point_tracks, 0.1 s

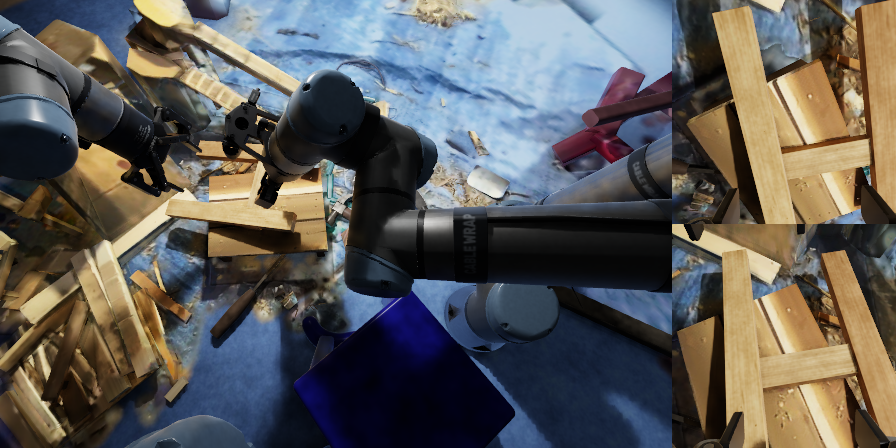R -130 -91 610, -40 11 91, 31 -92 24, 77. L -284 -104 603, 31 29 91, 32 -93 19, 82. Camera 783, -2 -37 -93
0: (285.0, 159.2, 0.500)
1: (260.7, 199.8, 0.598)
2: (278.8, 156.1, 0.622)
10: (133.8, 136.7, 0.494)
11: (200.2, 147.0, 0.612)
12: (178.5, 194.4, 0.593)

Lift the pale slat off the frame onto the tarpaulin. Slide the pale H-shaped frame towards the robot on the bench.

0: (250.5, 181.6, 0.538)
1: (234.9, 219.5, 0.634)
2: (247.4, 175.8, 0.658)
10: (173.6, 113.0, 0.574)
11: (228.9, 126.1, 0.687)
12: (216.4, 166.3, 0.665)
